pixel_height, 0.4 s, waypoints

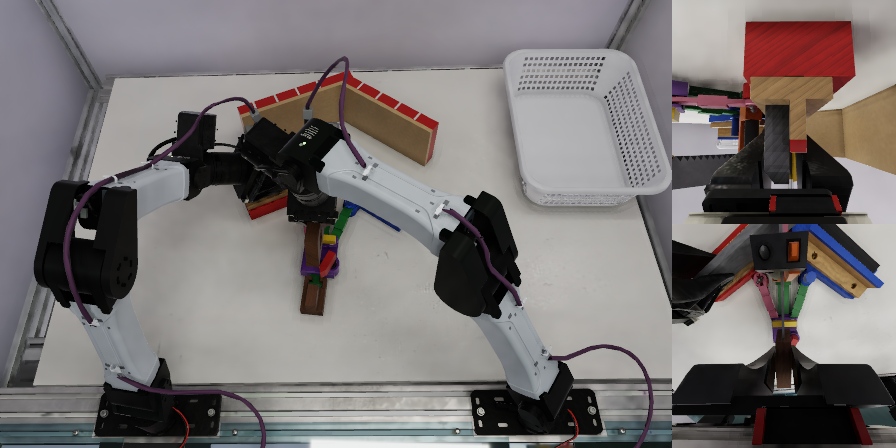R -59 802 471, 5 92 40, 99 -1 -11, 22. L -140 863 589, 79 50 35, -40 0 92, 22. Camera 929, -3 87 50, 100 3 0

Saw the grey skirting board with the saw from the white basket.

R315226132498499501478 L277181066500500500478
